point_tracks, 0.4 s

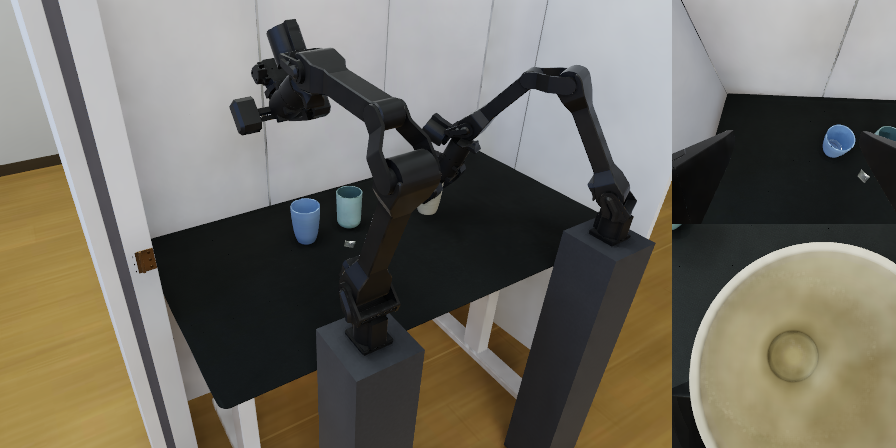R 263 -80 1453, -30 67 68, 59 -43 69, 69. L -129 -202 1034, -42 17 89, 85 -29 45, 86. Camera 799, 0 -84 -54
0: (450.2, 162.9, 1.372)
1: (423.1, 201.7, 1.422)
2: (438.0, 189.0, 1.484)
10: (291.2, 98.6, 0.926)
11: (294.1, 116.5, 1.057)
12: (245.7, 127.4, 1.010)

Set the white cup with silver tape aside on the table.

0: (451.0, 162.5, 1.373)
1: (424.9, 201.1, 1.425)
2: (438.8, 189.3, 1.482)
